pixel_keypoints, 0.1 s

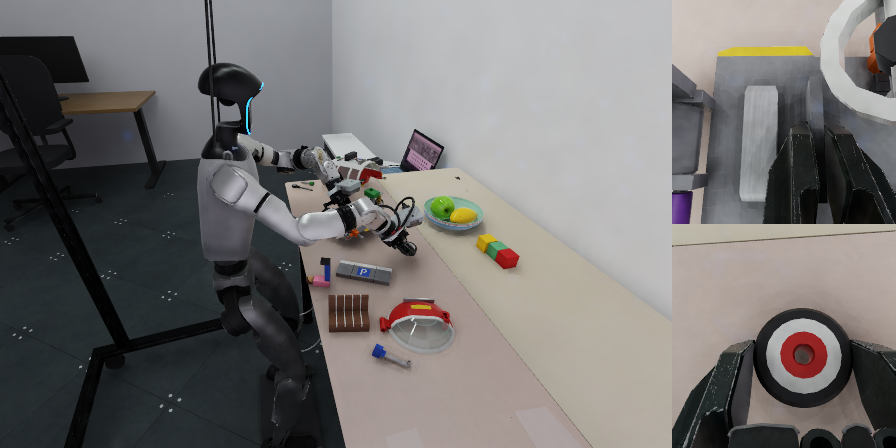R 200 63 935, 64 49 59, 23 61 -76, 48. L 50 -18 1032, 48 88 1, -72 41 -56, 6. Camera 587, 0 -85 -53

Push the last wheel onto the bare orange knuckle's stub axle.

R548501489568525482572534519 L500422491517476490521473485
